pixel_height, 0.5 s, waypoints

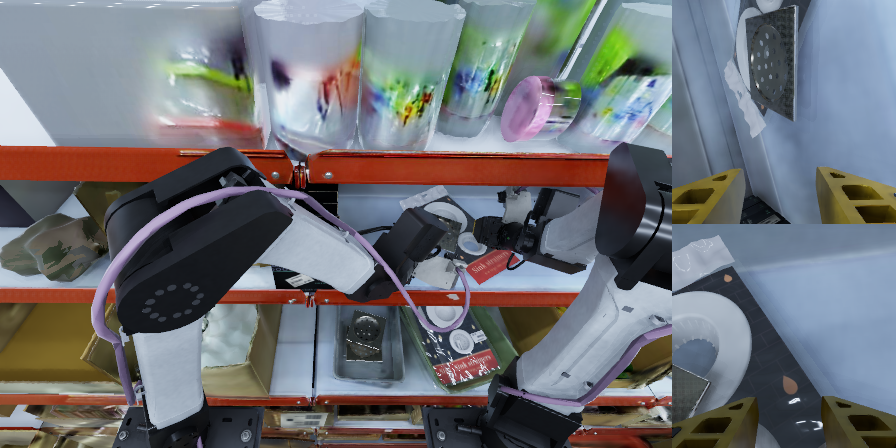R 364 521 500, -6 58 81, 99 11 0, 32. L 161 473 404, 42 52 74, -24 85 -47, 36. Camera 874, 1 72 70, 100 -2 0

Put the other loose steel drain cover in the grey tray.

R490233337492482488468 L425240386500491504509
